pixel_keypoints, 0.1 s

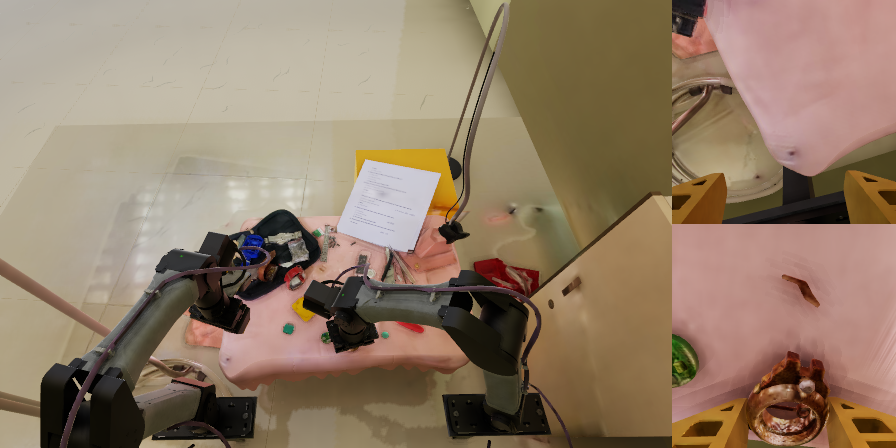R 37 277 878, 2 57 82, 97 -22 13, 34. L -242 212 820, 1 57 82, 95 26 -19, 55. Camera 894, -1 -57 -82

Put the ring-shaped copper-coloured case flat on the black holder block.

R516645487507677489525669488 L375611500407653499375635501
